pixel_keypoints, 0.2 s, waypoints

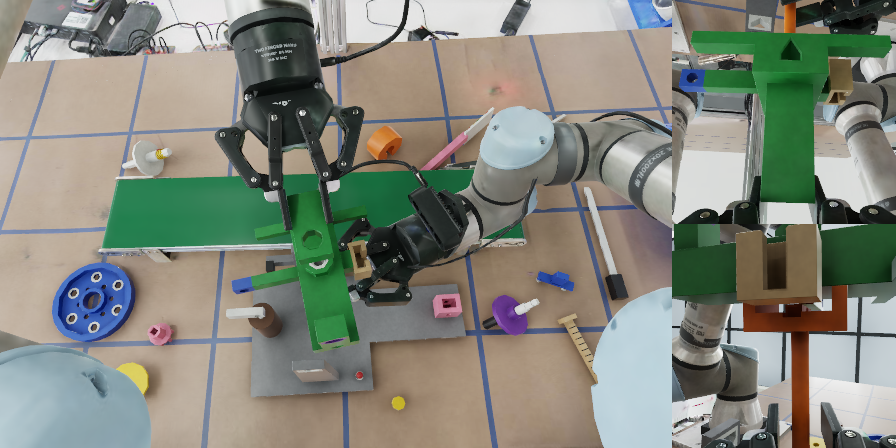R -8 81 571, -88 41 -23, -46 -82 33, 31. L -27 -9 405, 18 98 9, 98 -18 6, 33. Camera 807, -5 -40 -91

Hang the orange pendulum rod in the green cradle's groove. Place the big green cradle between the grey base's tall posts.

R570534499504618497484564500 L447293500482482497460488502
